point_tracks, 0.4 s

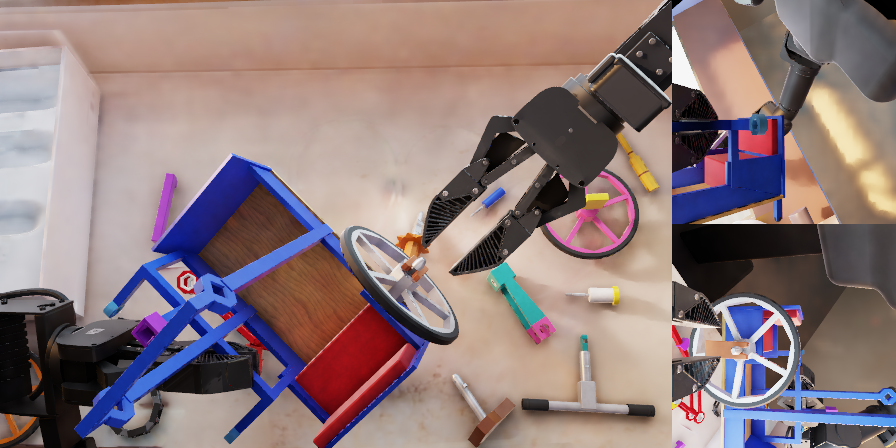R 90 16 610, -64 69 33, -71 -70 9, 28. L -78 119 597, 96 0 -28, 28 -16 95, 10. Camera 909, -6 -33 -94
0: (549.2, 139.5, 0.570)
1: (464.1, 263.8, 0.608)
2: (422.9, 223.5, 0.612)
10: (114.2, 361.4, 0.631)
11: (248.9, 362.5, 0.612)
12: (234.2, 375.2, 0.583)

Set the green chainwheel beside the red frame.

0: (606.6, 120.1, 0.562)
1: (516.4, 247.1, 0.600)
2: (473.7, 205.4, 0.604)
10: (125.5, 355.5, 0.638)
11: (256.9, 353.6, 0.615)
12: (248.0, 361.4, 0.596)
